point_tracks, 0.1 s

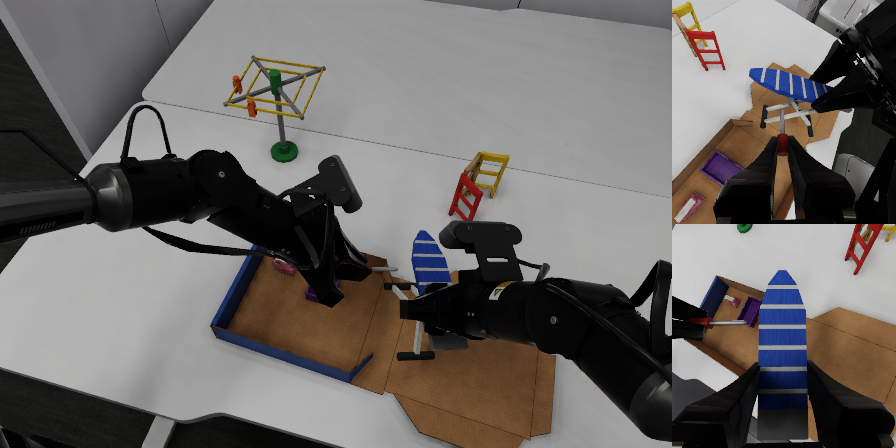R 127 99 583, -30 12 95, 96 5 29, 46. L 27 53 589, 70 41 59, 23 65 -72, 12. Camera 689, 0 -59 -81
0: (501.0, 309.6, 0.469)
1: (415.5, 305.0, 0.573)
2: (463.4, 304.8, 0.593)
10: (283.9, 227.3, 0.518)
11: (361.0, 276.2, 0.577)
12: (354.4, 257.8, 0.600)

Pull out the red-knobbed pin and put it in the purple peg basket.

0: (500.8, 309.7, 0.470)
1: (419.6, 305.1, 0.575)
2: (459.2, 304.9, 0.591)
10: (292.1, 224.7, 0.524)
11: (357.0, 271.7, 0.598)
12: (351.1, 261.0, 0.612)
